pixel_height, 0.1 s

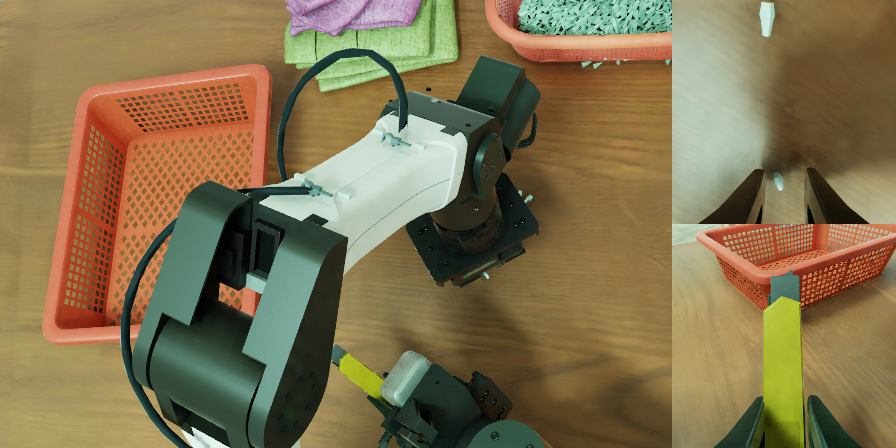R -166 773 199, -77 26 58, 60 0 80, 20. L -83 835 336, 0 100 0, 91 0 41, 19. Camera 852, -24 88 41, 96 27 0

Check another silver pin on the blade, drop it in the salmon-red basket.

R388395079500500500480 L481268014499498500501
